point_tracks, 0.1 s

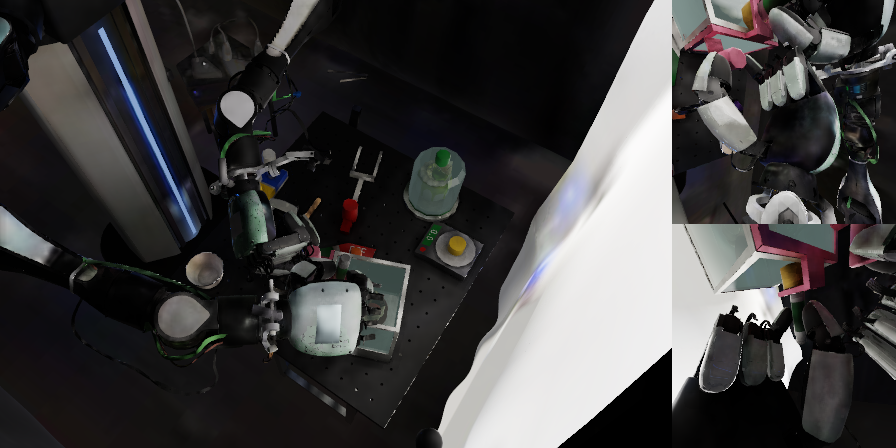R 9 68 762, 34 -73 59, -94 -30 16, 14, tips 42 93 66, 44 52 71, 24 75 5, 38 75 -8, 53 71 -22. L -40 46 828, 49 50 72, -15 86 -49, 20, tips 22 -95 74, 22 -49 75, 16 -73 12, 32 -74 0, 49 -73 -10. Camera 902, 0 -50 -87
0: (311.4, 344.8, 0.691)
1: (353.5, 275.5, 0.759)
2: (330.8, 267.9, 0.765)
3: (0.042, 0.093, 0.066)
4: (0.044, 0.052, 0.071)
5: (0.024, 0.075, 0.005)
6: (0.038, 0.075, -0.008)
7: (0.053, 0.071, -0.022)
10: (265.0, 214.1, 0.741)
11: (308.1, 265.3, 0.818)
12: (312.6, 242.5, 0.837)
13: (0.022, -0.095, 0.074)
14: (0.022, -0.049, 0.075)
15: (0.016, -0.073, 0.012)
16: (0.032, -0.074, 0.000)
17: (0.049, -0.073, -0.010)

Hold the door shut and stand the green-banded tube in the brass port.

0: (310.2, 345.7, 0.688)
1: (359.7, 277.7, 0.753)
2: (322.9, 265.5, 0.762)
3: (0.042, 0.095, 0.066)
4: (0.044, 0.051, 0.072)
10: (265.0, 214.1, 0.741)
11: (309.2, 259.5, 0.823)
12: (311.5, 248.0, 0.832)
